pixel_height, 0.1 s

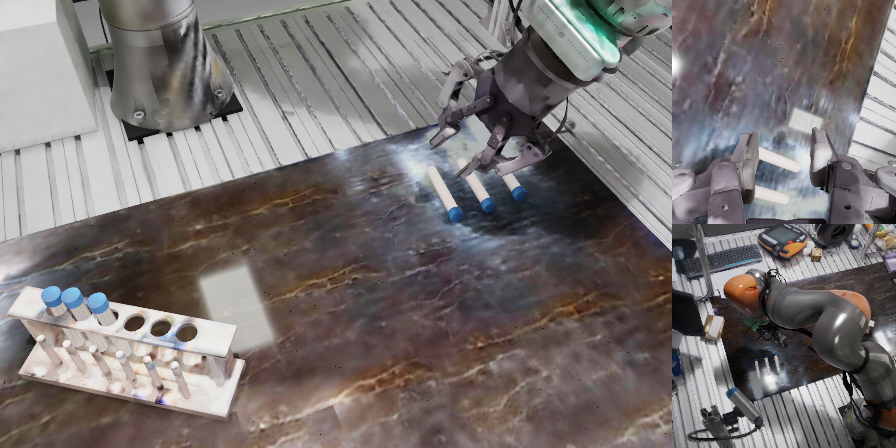R 140 476 529, -47 88 11, -61 -41 67, 38. Camera 607, 0 75 66, 100 0 0

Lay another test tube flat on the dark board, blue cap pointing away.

R438169128495507505499
